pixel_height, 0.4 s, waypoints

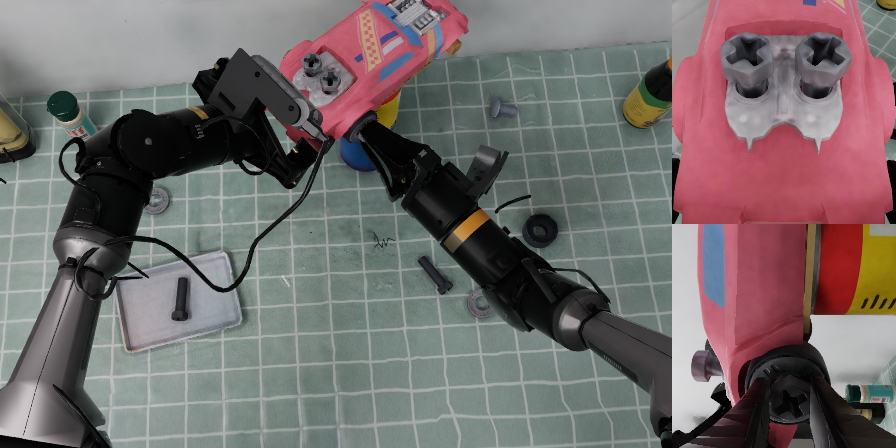R 42 726 340, -67 -1 74, 0 100 2, 19. L -47 707 360, 57 64 50, 66 0 -75, 93. Camera 953, 0 95 32, 100 0 0

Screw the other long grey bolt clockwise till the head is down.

R374141227465499536524 L291114246500500500489
